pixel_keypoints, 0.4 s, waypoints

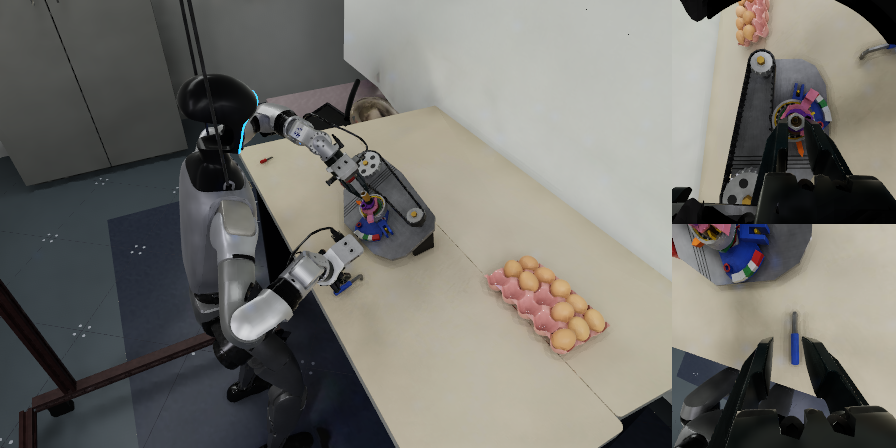R 16 109 1059, 41 12 90, 61 70 -38, 30. L 66 -78 1151, 64 72 27, -76 66 2, 17. Camera 863, 0 -74 -67

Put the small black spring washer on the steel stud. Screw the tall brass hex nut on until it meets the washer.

R484568500499558501515585499 L508390498523457505530453501
